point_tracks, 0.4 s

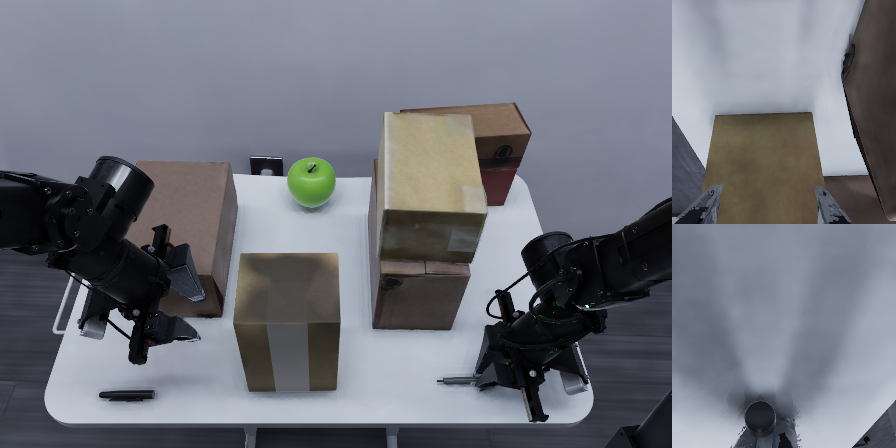R 192 202 730, -40 62 68, 2 75 -67, 9. L -173 112 675, 43 53 73, -2 -81 59, 44. Camera 698, 2 -65 -76
0: (540.9, 333.5, 0.649)
1: (479.5, 367.4, 0.739)
2: (483.7, 387.5, 0.720)
10: (124.8, 269.8, 0.587)
11: (197.8, 292.6, 0.694)
12: (190.8, 340.3, 0.656)

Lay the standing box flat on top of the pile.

0: (540.6, 331.2, 0.649)
1: (478.4, 357.7, 0.748)
2: (485.1, 391.5, 0.716)
10: (124.8, 269.9, 0.587)
11: (197.8, 292.8, 0.694)
12: (190.7, 340.6, 0.656)
